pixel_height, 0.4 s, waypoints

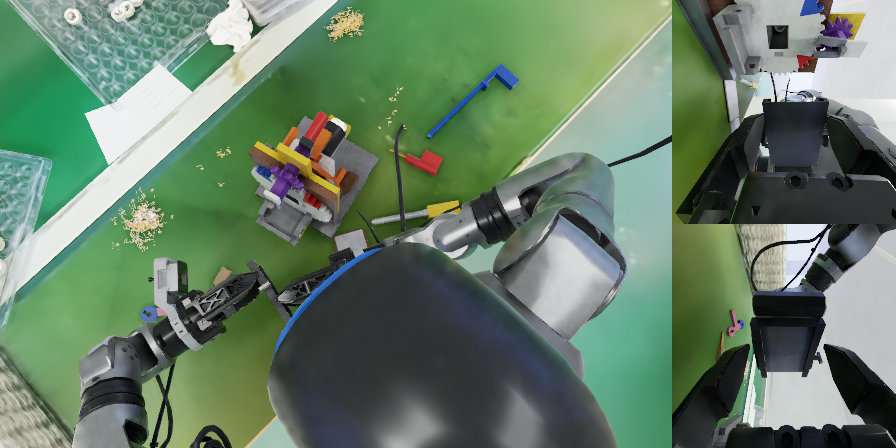R -57 638 30, -94 2 -35, -3 -100 1, 70. L -100 641 52, 83 -1 56, -1 -100 0, 58. Camera 765, 0 98 19, 100 0 0

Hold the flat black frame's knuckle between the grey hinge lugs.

R282301126499501499499 L254281124500500500460
